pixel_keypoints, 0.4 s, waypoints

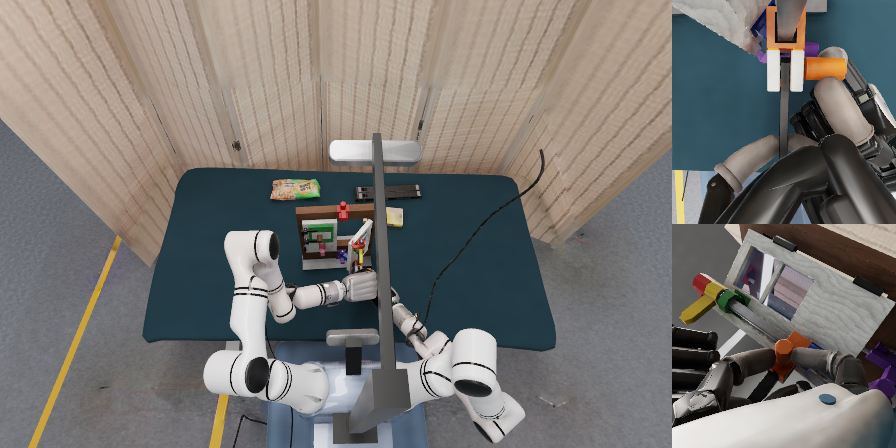R 99 151 1200, -66 -74 -9, 1 -12 99, 13, tips 14 97 113, 5 114 148, -8 78 94, -25 82 77, -43 76 77. L 75 197 1176, 1 37 93, 100 -5 1, 5, tips 15 98 108, 43 106 137, 34 75 79, 51 74 70, 61 80 51. Camera 1255, 0 -51 -86

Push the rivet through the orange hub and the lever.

R554611499530571506529569495t500500501i500500500l500500500 L526580500527593500521594500t500500501i500500500
